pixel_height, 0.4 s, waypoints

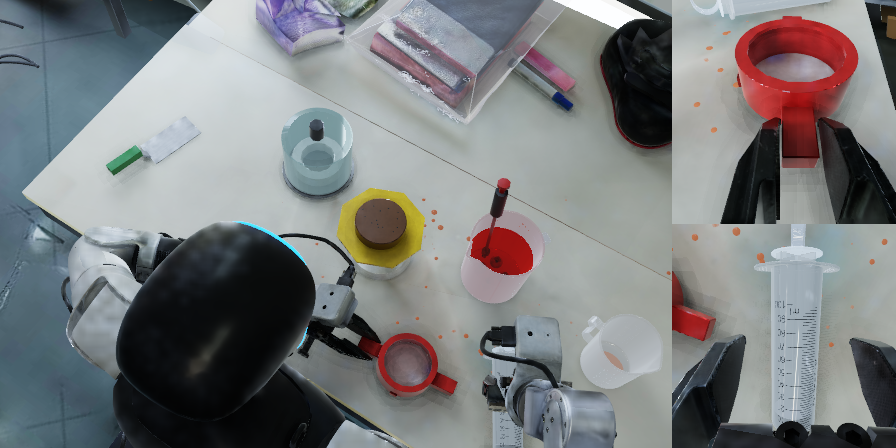R 224 860 205, 4 93 37, 100 -1 -9, 59. L 44 898 270, 82 42 -40, -44 1 -90, 18. Camera 927, 0 89 45, 100 0 0

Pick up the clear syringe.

R516387068501500500501 L368355018499503499482
